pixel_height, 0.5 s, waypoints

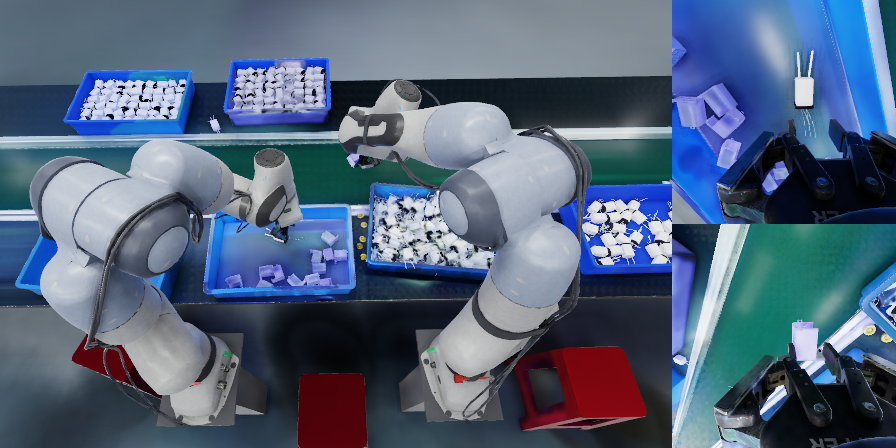R 50 922 750, -31 93 19, 53 34 -78, 38. L -153 1023 556, 0 100 0, 35 0 94, 45. Camera 1097, -1 87 49, 100 1 0

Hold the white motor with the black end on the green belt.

R355159175501499500462 L288231072500500500500
